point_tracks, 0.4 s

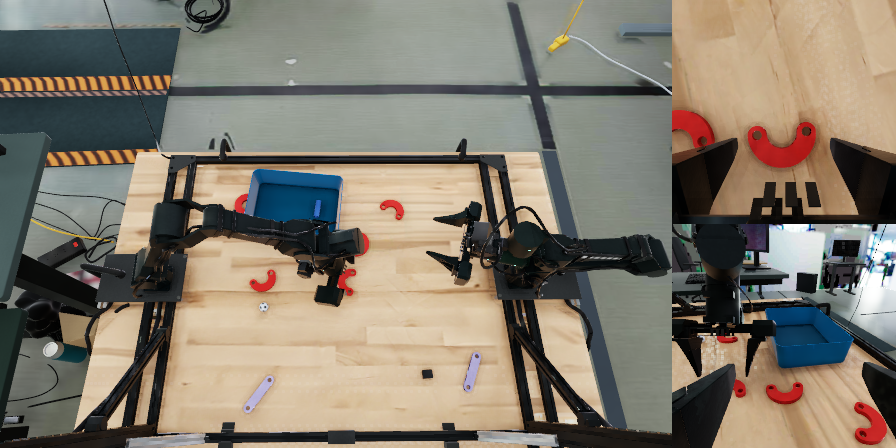R 226 28 927, -95 -21 22, 27 -89 35, 80. L 30 135 1019, 41 46 79, -24 89 -39, 79. Camera 1036, 1 -40 -92
0: (489.0, 247.9, 0.901)
1: (430.5, 256.5, 0.910)
2: (438.7, 217.1, 0.945)
10: (327.6, 258.8, 0.925)
11: (343.3, 296.4, 1.000)
12: (352.4, 259.2, 1.039)

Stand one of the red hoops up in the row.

0: (489.1, 247.8, 0.901)
1: (430.5, 256.5, 0.910)
2: (438.7, 217.0, 0.945)
10: (329.6, 259.9, 0.931)
11: (346.0, 296.4, 1.007)
12: (353.4, 259.1, 1.046)
